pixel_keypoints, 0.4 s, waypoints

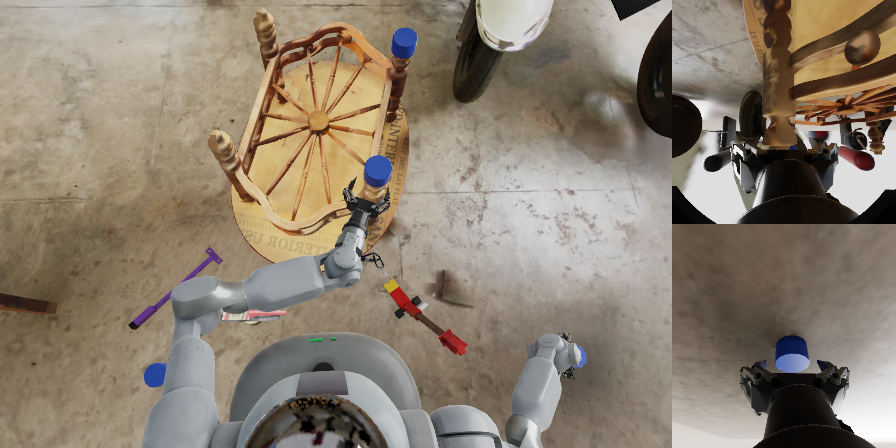R 772 437 1308, 59 28 75, 6 -95 31, 96. L 106 -123 1154, 31 -79 54, -95 -31 8, 94. Camera 1426, 2 -31 -95

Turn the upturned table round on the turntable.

R726695500734728499730668501 L503513467496453470537473469
